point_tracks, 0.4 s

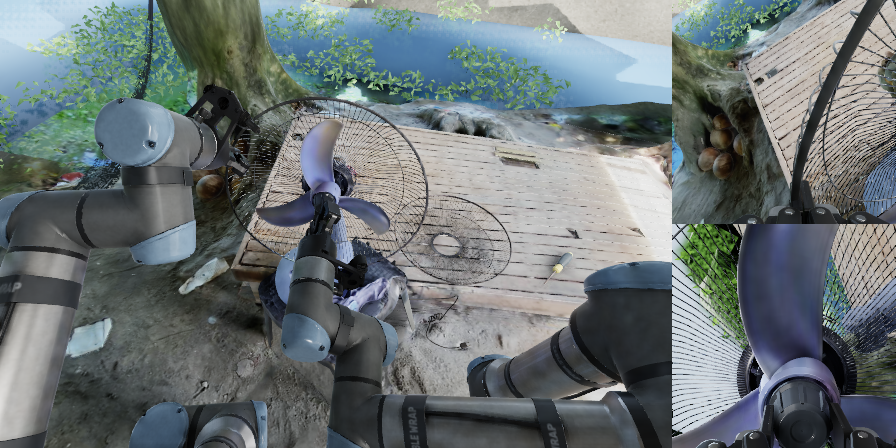R -27 -37 705, 7 -70 71, -47 61 65, 41. L -210 -146 665, 6 -14 99, 78 63 4, 3. Camera 1068, 1 -63 -77
0: (317.7, 248.8, 0.620)
1: (329.8, 197.9, 0.685)
2: (317.5, 215.8, 0.725)
10: (207.8, 147.6, 0.546)
11: (238.5, 156.8, 0.665)
12: (229.5, 149.5, 0.664)

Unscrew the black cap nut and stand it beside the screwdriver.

0: (317.7, 250.3, 0.618)
1: (318.7, 200.9, 0.688)
2: (328.3, 215.4, 0.717)
10: (207.9, 147.6, 0.546)
11: (237.8, 156.3, 0.665)
12: (230.1, 150.0, 0.664)
